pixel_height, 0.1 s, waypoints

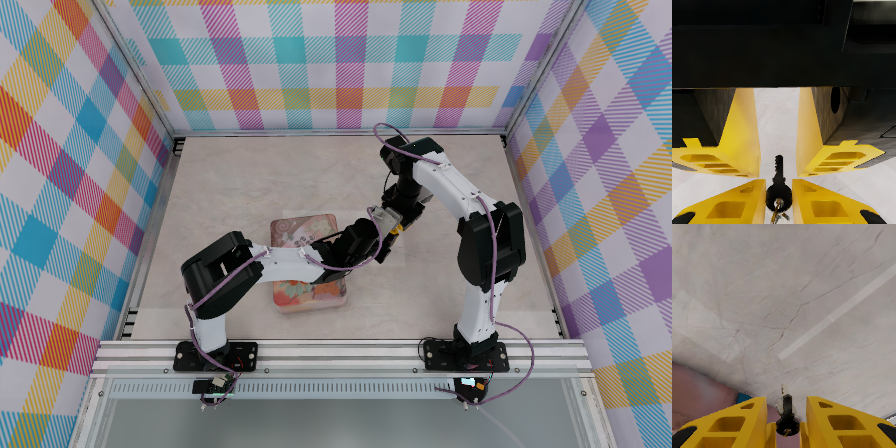R 144 817 474, -8 99 -9, 70 -1 -71, 20. L 126 820 456, 65 41 64, 70 1 -71, 13. Camera 959, -1 87 50, 100 1 0

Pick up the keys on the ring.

R400219140507493502527 L381235148500500499487
